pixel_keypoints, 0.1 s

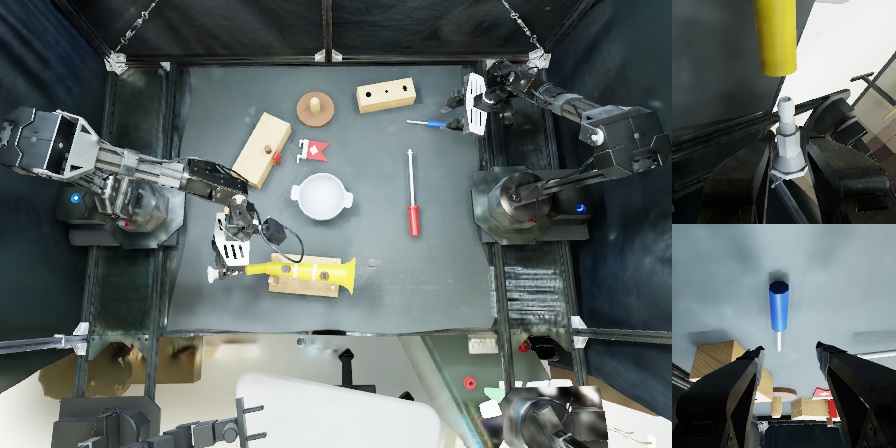R 285 -275 1083, -46 14 88, -8 98 -20, 38. L -250 105 909, -28 75 60, 34 67 -67, 16. Camera 1058, 1 -21 -98

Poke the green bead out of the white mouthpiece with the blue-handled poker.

R645313501611326502610356502 L393512500387577506386567494
